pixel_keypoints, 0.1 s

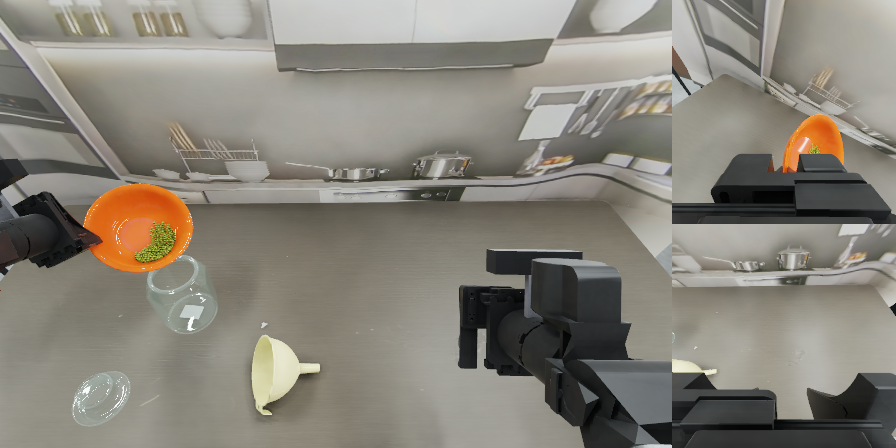R 214 168 503, 2 -2 100, 100 1 -2, 74. L -418 32 626, -4 -22 98, 89 -46 -6, 5. Camera 694, 0 -72 -69

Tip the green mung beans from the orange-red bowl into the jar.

R698739500619679500687681500 L199561500255521500245529498
